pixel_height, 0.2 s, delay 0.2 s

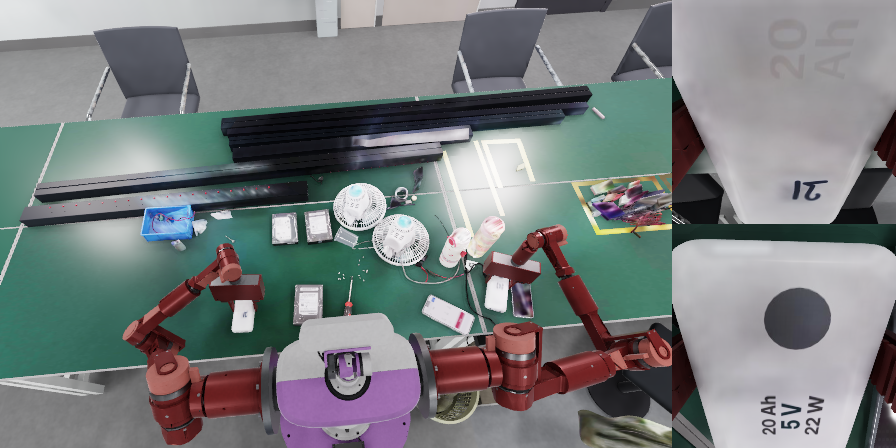R 585 1280 485, -2 100 -7, 96 0 -28, 73. L -337 1233 380, 0 96 -26, 100 1 2, 71. Camera 1300, -1 87 50, 100 1 0

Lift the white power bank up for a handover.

R499282020500500500459 L270299056501492499459
